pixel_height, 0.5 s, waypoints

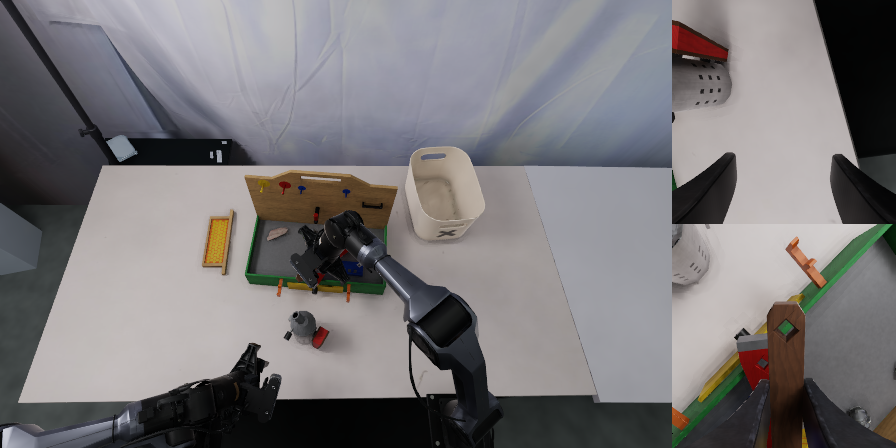R -34 855 349, -28 96 4, -64 -21 74, 20. L -153 871 89, 27 93 26, -28 34 -90, 61. Camera 988, 2 88 48, 100 -2 0

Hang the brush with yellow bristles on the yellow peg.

R294250176524564519480 L258379117500500500501
